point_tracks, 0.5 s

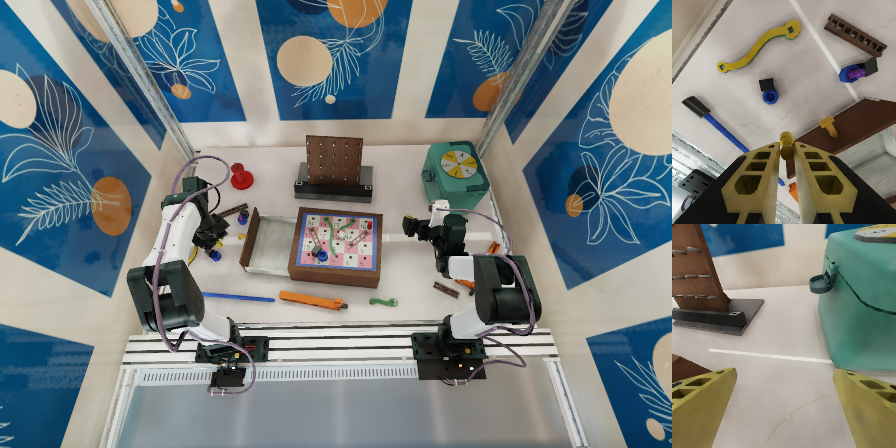R 278 -23 1028, -21 -55 81, 98 -9 20, 93. L -355 50 950, -6 39 92, 65 -68 33, 13. Camera 973, -1 -50 -87
0: (440.0, 238.8, 0.932)
1: (406.0, 218.2, 1.017)
2: (438.4, 215.2, 1.039)
10: (203.8, 225.1, 0.840)
11: (220.8, 236.9, 0.956)
12: (212.3, 244.6, 0.945)

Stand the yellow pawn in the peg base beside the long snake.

10: (197.5, 228.9, 0.872)
11: (211.1, 241.3, 0.986)
12: (206.6, 246.4, 0.978)
